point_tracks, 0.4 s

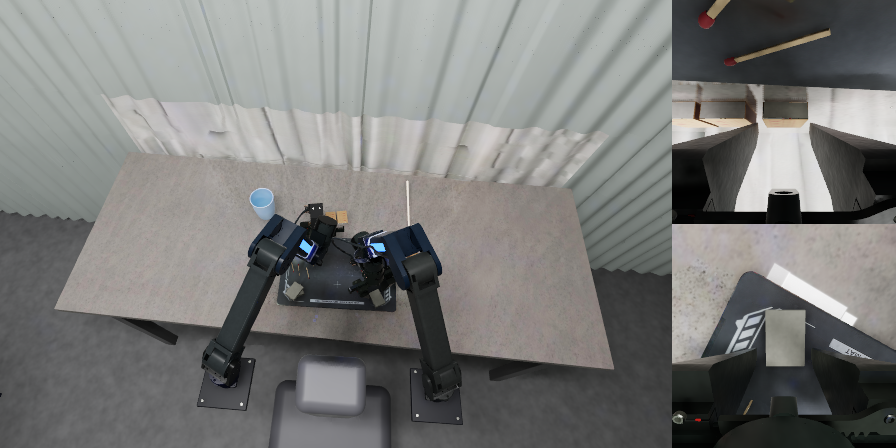R 125 219 1179, 11 67 73, -91 37 -20, 50. L -64 -5 1296, -6 -41 91, -100 7 -4, 43. Camera 1161, 0 -48 -88
0: (374.0, 271.1, 1.091)
1: (385.1, 288.5, 1.186)
2: (365.5, 297.5, 1.172)
10: (318.4, 237.6, 1.187)
11: (308.7, 223.1, 1.295)
12: (326.8, 221.9, 1.297)

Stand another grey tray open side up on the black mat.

0: (373.8, 271.1, 1.093)
1: (384.9, 288.5, 1.188)
2: (365.1, 297.5, 1.173)
10: (319.5, 236.1, 1.174)
11: (309.8, 221.4, 1.282)
12: (328.0, 220.2, 1.284)
